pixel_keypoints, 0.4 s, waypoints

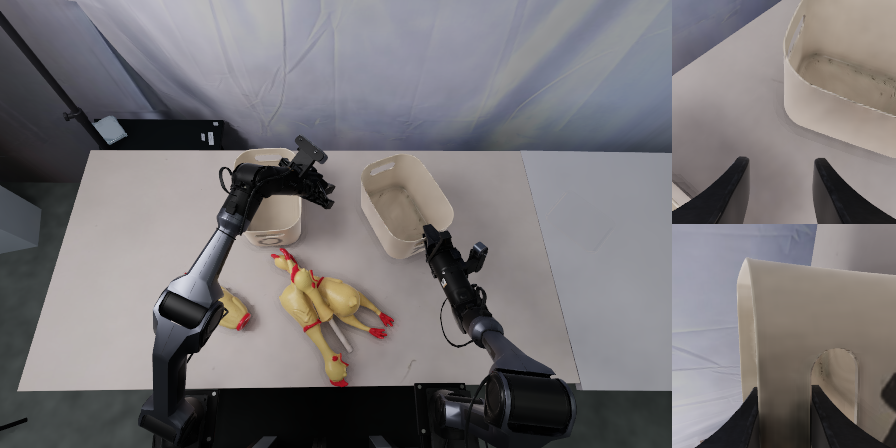R 228 23 870, -23 -73 64, 9 64 77, 23. L -29 -96 839, 54 -6 84, 67 64 -38, 36. Camera 974, 2 -39 -92

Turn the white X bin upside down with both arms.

R602602462568540463567547445 L455436500494449501481430498
